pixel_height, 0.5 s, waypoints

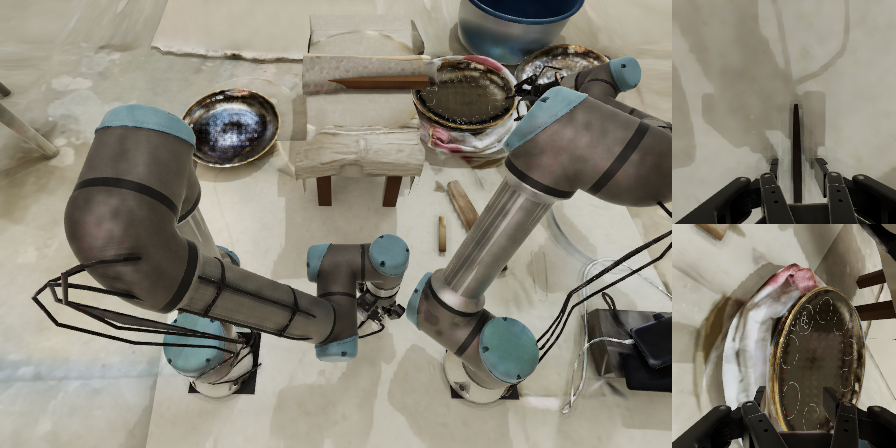R 516 832 871, -40 78 48, -47 -63 62, 64. L 96 967 315, 0 100 0, -74 0 67, 43. Camera 986, -1 87 50, 100 1 0

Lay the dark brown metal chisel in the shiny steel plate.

R513108154500500500501 L376307015500500500457
